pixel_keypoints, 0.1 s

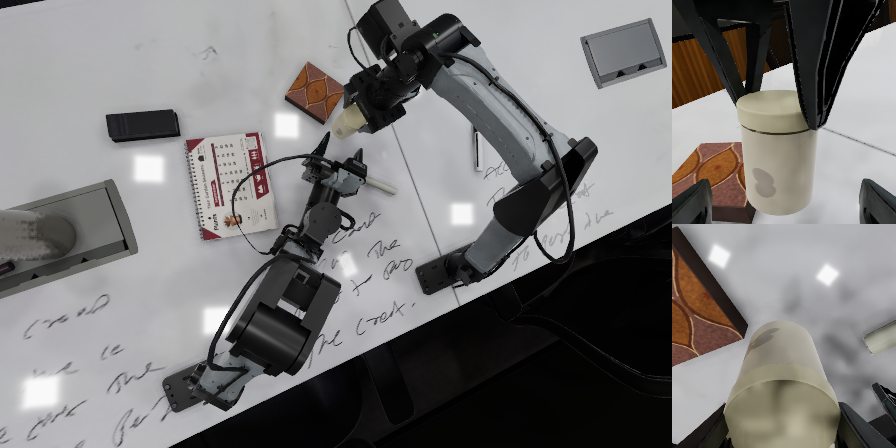R 40 -211 698, -41 14 90, 53 84 12, 51. L 13 -156 718, 32 -93 17, 87 36 34, 72. Camera 775, 22 -7 -97

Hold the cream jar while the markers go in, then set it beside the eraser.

R554295500517329504525350497 L491442510527376513492348516
